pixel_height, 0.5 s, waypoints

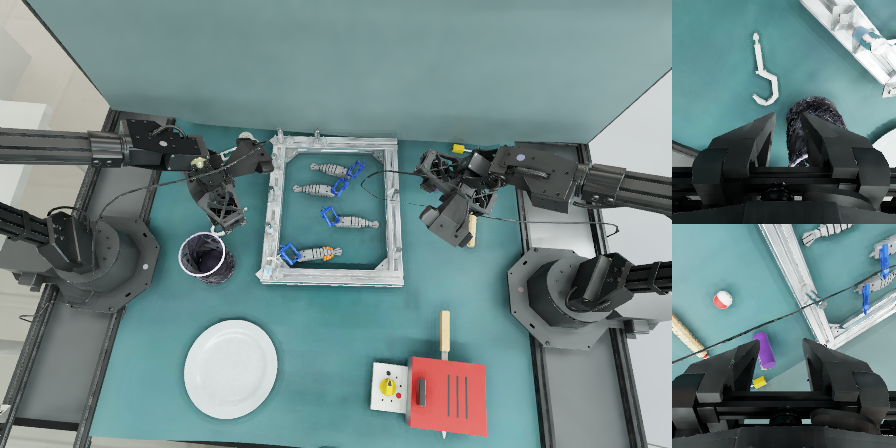R 200 674 332, -23 94 24, -84 -32 44, 43. L -228 710 292, -5 99 -11, 62 -6 -78, 25. Camera 802, 1 93 36, 100 -1 0

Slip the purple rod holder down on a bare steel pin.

R445168120488499470499 L219219070491496522499
